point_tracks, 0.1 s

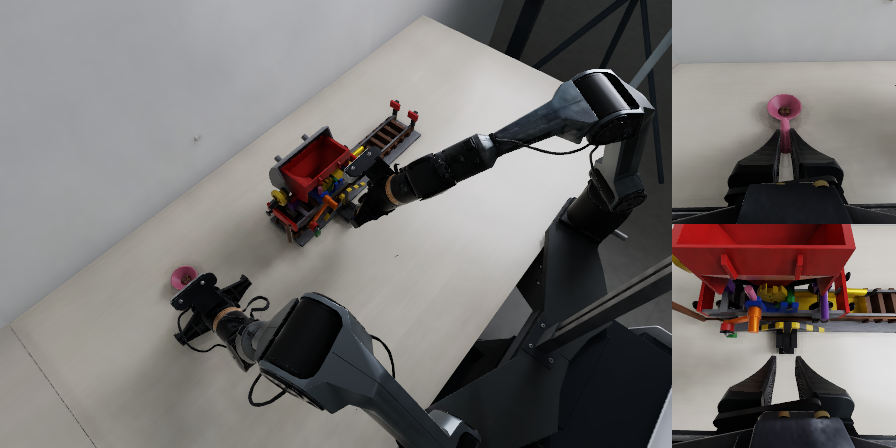R 62 -41 858, -38 15 91, 68 -62 39, 25. L -271 142 821, -61 -23 76, 69 -63 37, 12. Camera 797, 0 -52 -85
0: (394.8, 191.2, 0.749)
1: (358.6, 210.9, 0.849)
2: (372.7, 197.8, 0.867)
10: (225.0, 319.1, 0.730)
11: (206.9, 289.6, 0.827)
12: (194.2, 300.5, 0.815)

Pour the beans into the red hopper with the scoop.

0: (394.8, 191.2, 0.749)
1: (358.5, 210.9, 0.849)
2: (372.8, 197.7, 0.867)
10: (224.0, 317.4, 0.722)
11: (203.5, 289.7, 0.817)
12: (195.3, 296.7, 0.809)
